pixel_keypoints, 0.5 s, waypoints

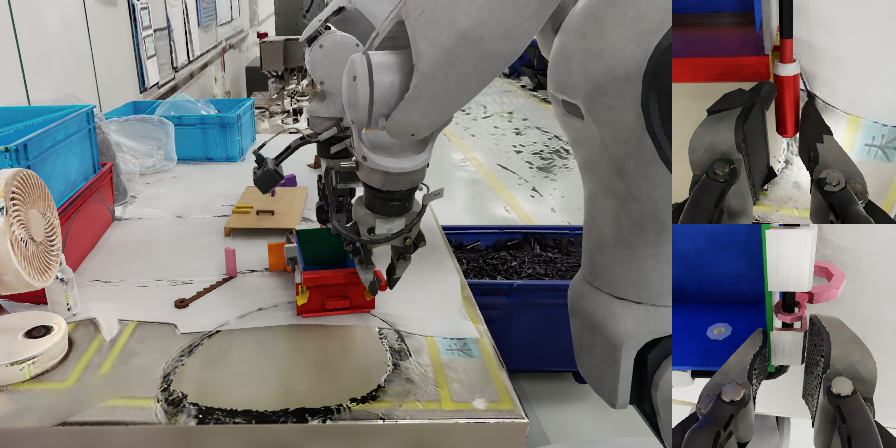R 1 4 886, 1 93 37, -16 -37 92, 20. L 57 68 719, -3 82 58, 99 -6 14, 11. Camera 400, 0 -93 -38

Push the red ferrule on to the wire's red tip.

R500389500502507510500500490 L555463497554584495538586497
